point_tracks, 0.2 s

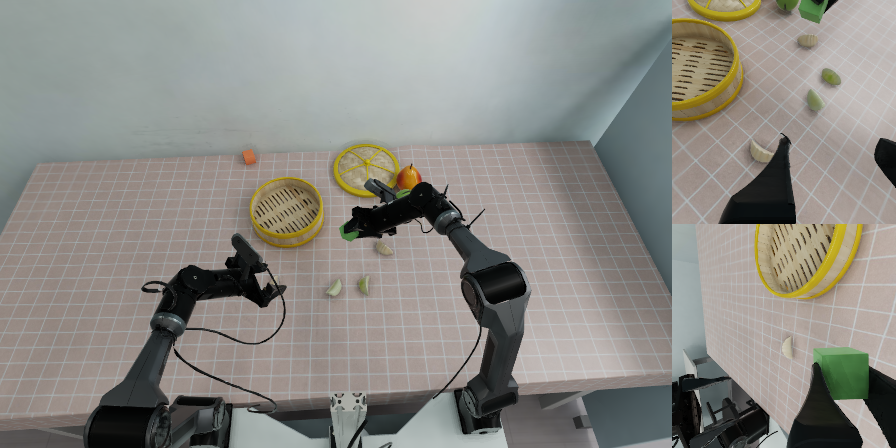R 43 16 1020, -71 32 62, 70 34 63, 33. L -148 124 927, 59 4 81, 65 57 -50, 72. Camera 1023, -2 -56 -83
0: (391.6, 214.4, 0.945)
1: (346.1, 226.9, 1.003)
2: (360.3, 233.8, 1.037)
10: (228.6, 282.5, 0.830)
11: (282.7, 291.9, 0.904)
12: (259.7, 266.0, 0.950)

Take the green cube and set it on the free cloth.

0: (383.3, 225.0, 0.936)
1: (336.5, 236.5, 0.985)
2: (345.7, 241.9, 1.012)
10: (238.7, 267.5, 0.848)
11: (292.5, 282.1, 0.908)
12: (276.2, 254.5, 0.958)
